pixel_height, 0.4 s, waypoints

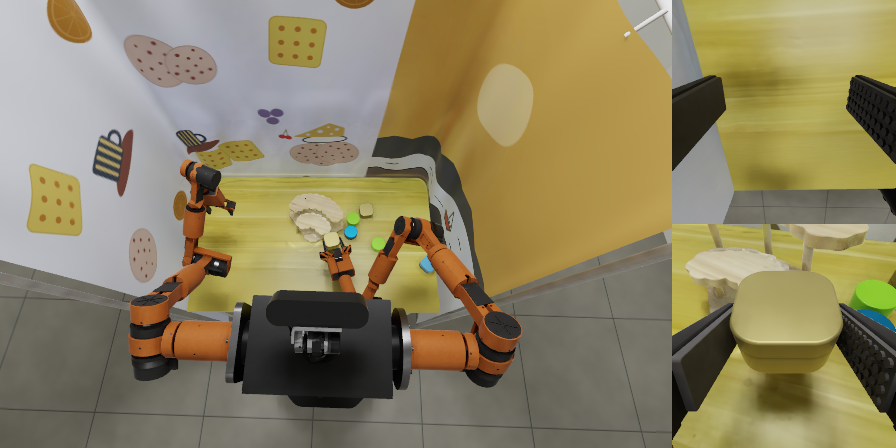R -4 1276 409, -22 53 82, 97 1 25, 58. L -415 1159 484, -2 100 1, 100 3 -6, 73. Camera 1377, 1 93 35, 100 -1 0

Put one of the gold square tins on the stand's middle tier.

R308228110503481500458 L221213218500500500500
